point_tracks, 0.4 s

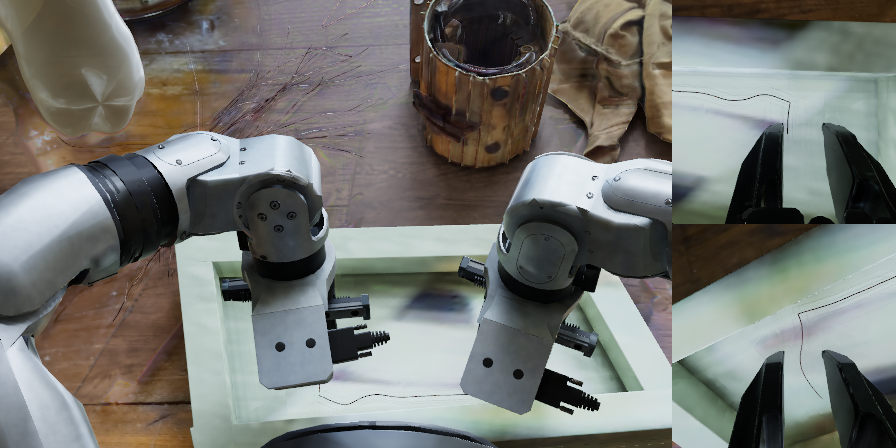R 131 100 646, 0 62 79, -92 -31 25, 21. L -23 106 650, 7 76 64, -100 8 0, 21. Camera 712, -6 -47 -88
0: (538.1, 264.5, 0.552)
1: (536.0, 366.1, 0.641)
2: (483.0, 347.1, 0.651)
10: (290.1, 246.1, 0.573)
11: (279.2, 366.4, 0.650)
12: (332.9, 361.9, 0.650)

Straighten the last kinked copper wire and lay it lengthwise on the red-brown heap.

0: (538.0, 264.4, 0.552)
1: (536.6, 366.2, 0.641)
2: (482.6, 346.9, 0.651)
10: (298.3, 252.6, 0.574)
11: (284.6, 373.0, 0.650)
12: (339.9, 369.9, 0.649)
